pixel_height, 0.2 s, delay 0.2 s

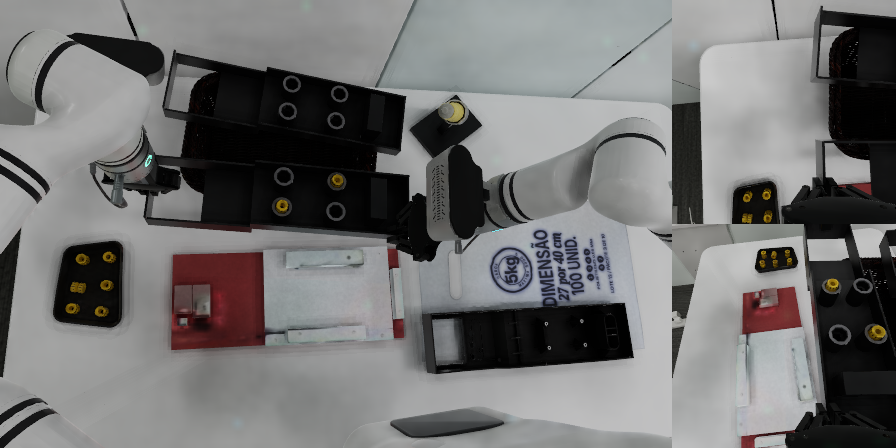R 180 696 145, -45 89 -4, 4 6 100, 3. L -157 692 199, -5 100 5, 100 5 -4, 3. Camera 858, 13 97 22, 99 -14 0

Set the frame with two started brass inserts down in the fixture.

R400264164504493496497 L149234156503493496497
